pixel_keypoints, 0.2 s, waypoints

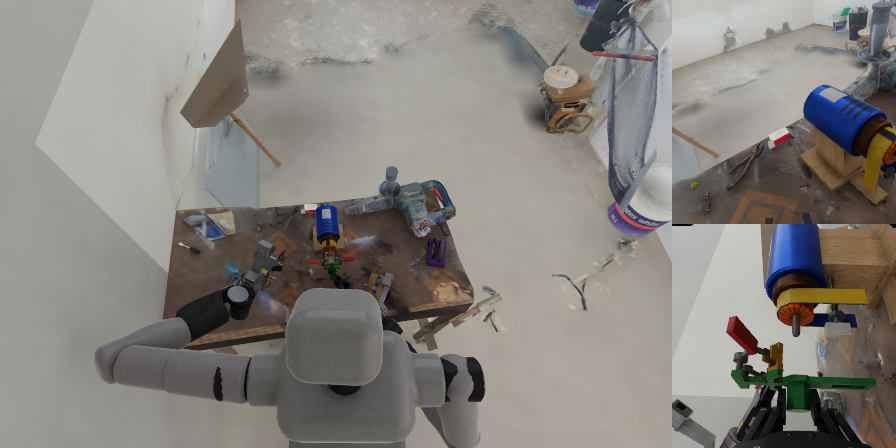R -10 178 1248, -69 -61 39, 2 52 85, 22. L -200 98 1265, 30 -48 82, 90 42 -9, 27. Camera 1292, -3 -52 -85

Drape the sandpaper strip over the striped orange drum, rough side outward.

R520605509496567516495571501 L436610522449570515439568513
